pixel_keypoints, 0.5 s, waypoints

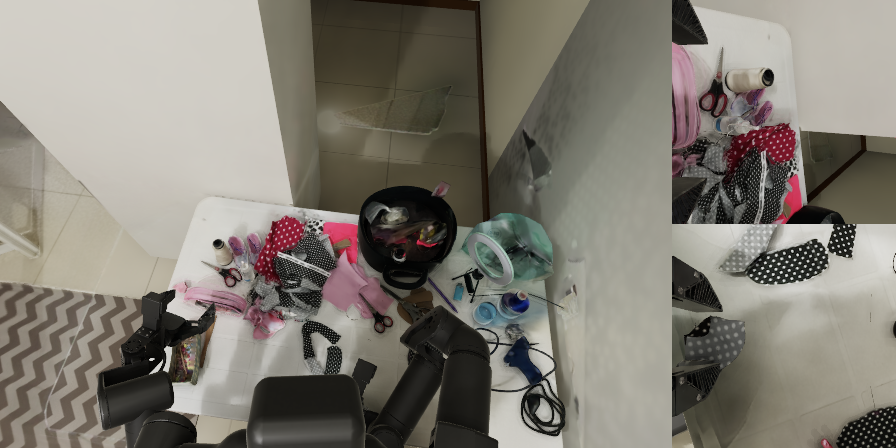R 47 485 1097, 8 29 95, 91 36 -19, 48. L -359 187 1072, 26 -42 87, 95 29 -15, 108. Camera 1269, 0 -47 -88

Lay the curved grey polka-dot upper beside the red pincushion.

R542738558535726552551744550
